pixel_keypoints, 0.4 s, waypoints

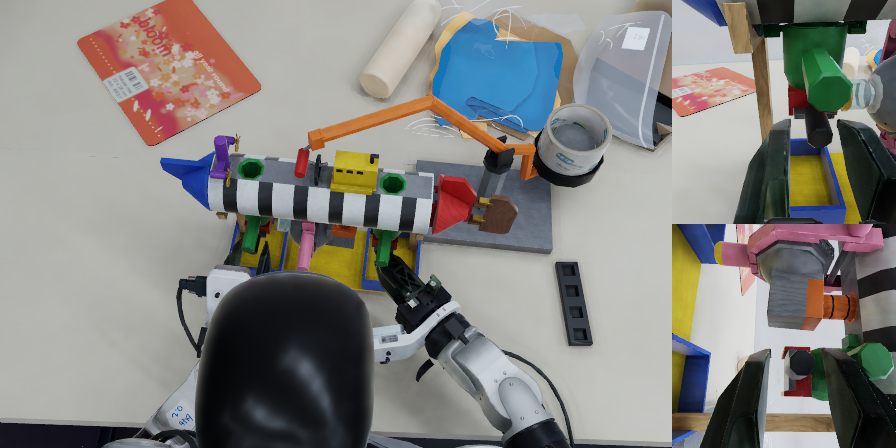R 56 46 876, -62 -68 39, 1 -50 -87, 27. L -101 28 887, 14 -86 48, 99 13 -7, 25. Camera 893, 0 -50 -87

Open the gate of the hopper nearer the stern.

R612666500545566496547546504 L398669501433536500404530500
